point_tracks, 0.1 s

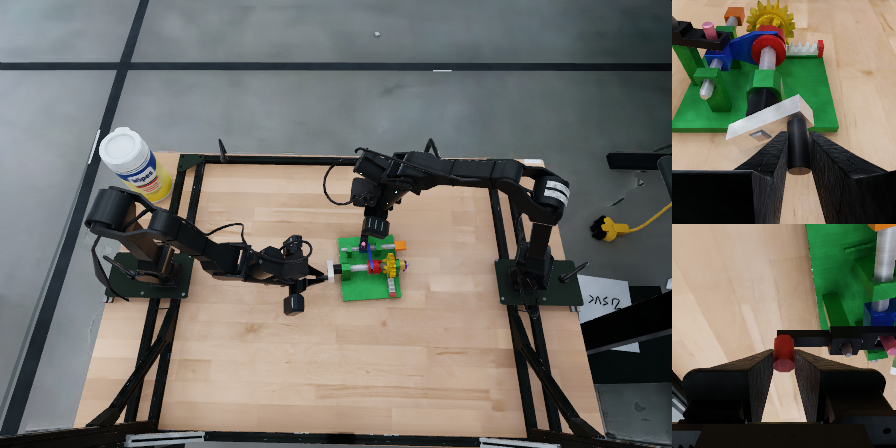R 84 -32 1026, -33 34 88, -16 90 -40, 16. L -41 133 977, 85 16 51, 7 91 -41, 13. Camera 1021, 0 -41 -91
0: (389.1, 193.0, 0.920)
1: (369.3, 205.5, 1.033)
2: (367.5, 217.8, 1.019)
10: (274.6, 272.9, 0.916)
11: (319.7, 284.2, 0.970)
12: (319.1, 271.5, 0.984)

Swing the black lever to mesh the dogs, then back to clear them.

0: (389.2, 193.1, 0.920)
1: (369.3, 206.3, 1.032)
2: (367.6, 217.2, 1.019)
10: (273.9, 266.3, 0.913)
11: (319.3, 276.9, 0.967)
12: (318.7, 266.1, 0.979)
